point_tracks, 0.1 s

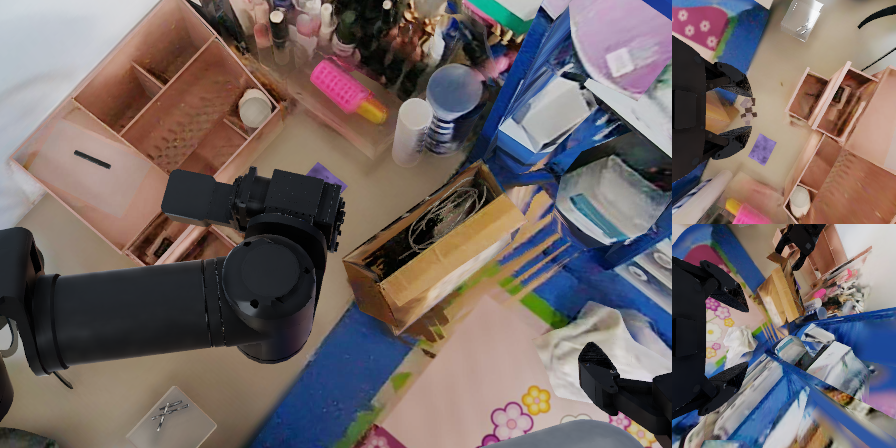R 291 106 784, -7 -32 94, 99 -17 2, 92. L -44 42 974, -3 23 97, 23 -95 23, 56. Camera 1023, 0 -26 -97
0: (698.3, 399.6, 0.671)
1: (580.0, 343.9, 0.783)
2: (693.6, 324.2, 0.785)
10: (297.2, 238.4, 0.857)
11: (306.8, 229.3, 0.983)
12: (291.6, 289.7, 0.966)

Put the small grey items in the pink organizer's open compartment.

10: (282.1, 189.7, 0.836)
11: (288.6, 197.7, 0.957)
12: (277.5, 225.2, 0.950)
